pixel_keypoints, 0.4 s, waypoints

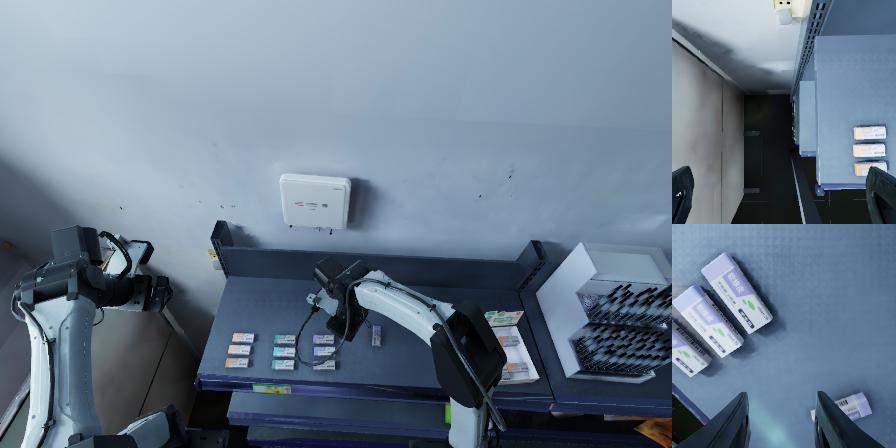R 26 268 853, -5 64 77, 53 -63 56, 39. L -404 143 711, 0 22 98, 100 7 -2, 98. Camera 887, 3 -67 -75

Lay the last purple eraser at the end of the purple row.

R548622496526652515551648487 L273599500339604500282598500
